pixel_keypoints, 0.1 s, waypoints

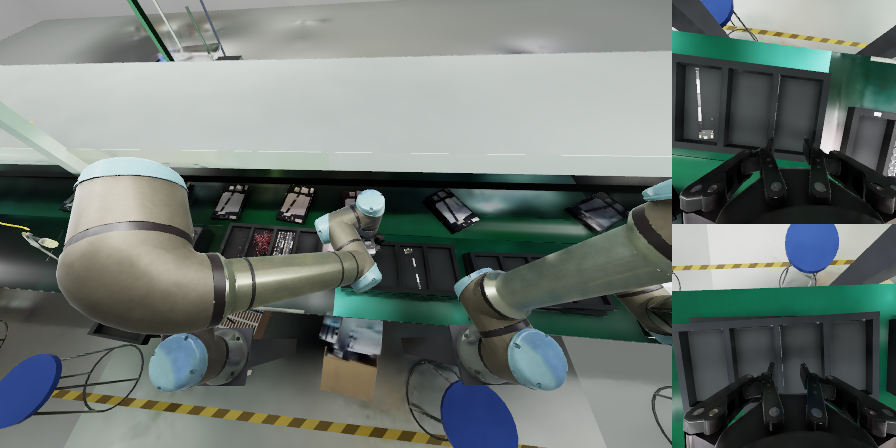R 784 193 754, 5 49 87, -99 -9 11, 44. L 108 93 813, 5 49 87, -100 5 3, 49. Camera 916, -5 -49 -87

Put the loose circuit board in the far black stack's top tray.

R745563498721580499705577498 L558515504543535503563534504
